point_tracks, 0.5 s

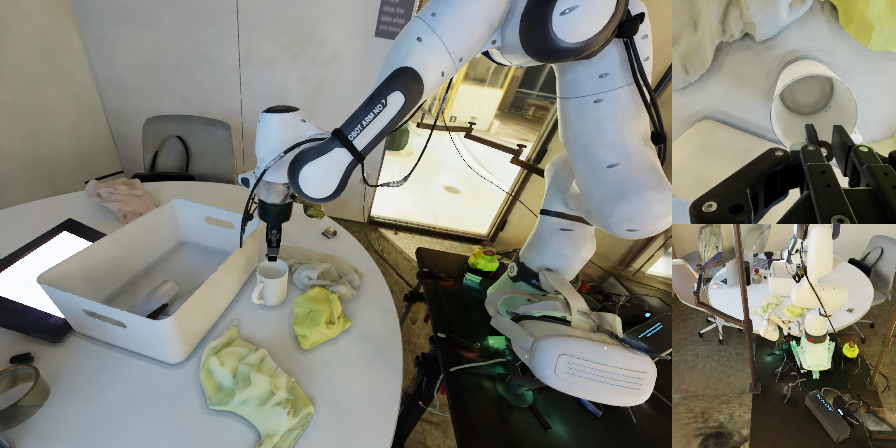R -158 76 673, -16 83 53, 18 56 -81, 17. Camera 594, 14 -84 -53
0: (274.9, 213.7, 0.609)
1: (272.9, 249.8, 0.689)
2: (272.7, 259.5, 0.658)

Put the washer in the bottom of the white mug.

0: (274.7, 215.0, 0.614)
1: (272.5, 253.3, 0.685)
2: (272.3, 258.4, 0.668)
